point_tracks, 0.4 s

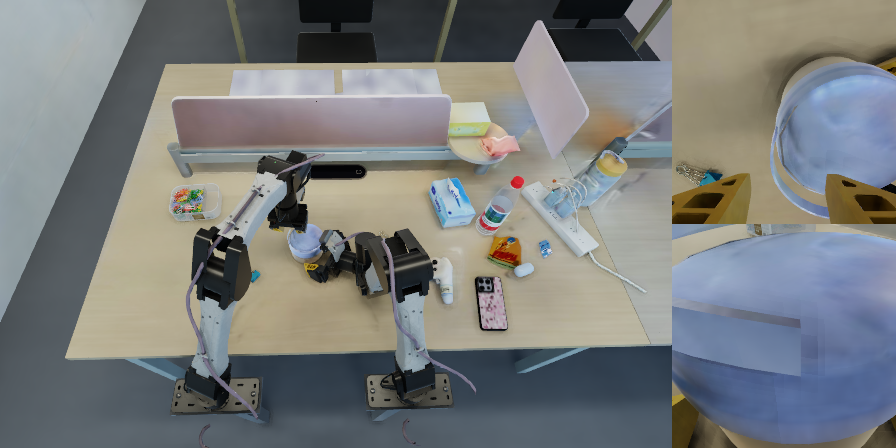R -58 82 1076, -87 -21 45, 43 -76 49, 94. L -124 12 1002, -1 51 86, 99 10 -5, 37. Camera 979, 1 -52 -85
0: (352.5, 262.6, 1.023)
1: (306.9, 268.1, 1.048)
2: (324.8, 237.1, 1.104)
10: (285.9, 203.8, 0.899)
11: (300.9, 229.5, 1.001)
12: (280.1, 227.4, 1.003)

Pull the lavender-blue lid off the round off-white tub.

0: (351.1, 260.7, 1.026)
1: (308.1, 261.5, 1.061)
2: (322.6, 238.4, 1.103)
10: (286.3, 209.0, 0.921)
11: (300.5, 234.8, 1.021)
12: (280.1, 232.4, 1.024)
